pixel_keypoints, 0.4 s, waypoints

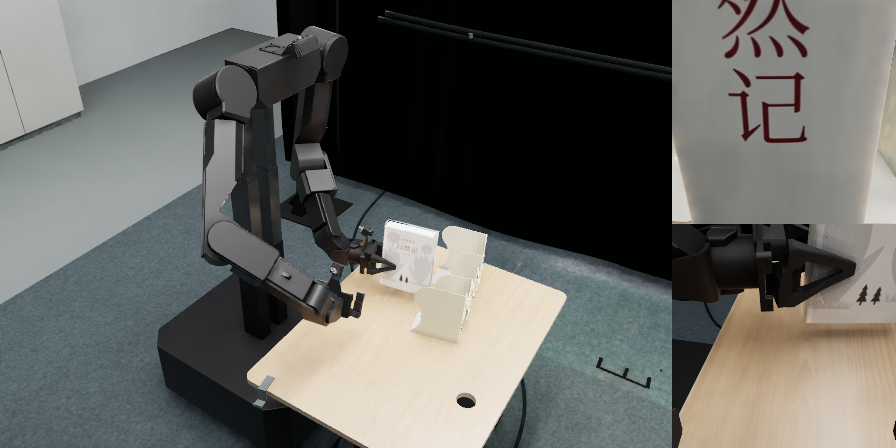R 26 182 1712, 41 -20 89, 90 24 -36, 97. L 171 114 1862, 93 21 -31, -37 51 -78, 39. Base. Camera 1259, 0 -83 -56

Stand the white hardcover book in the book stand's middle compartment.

R491621500489590501530610499 L544554491582571500584565484 B500500500
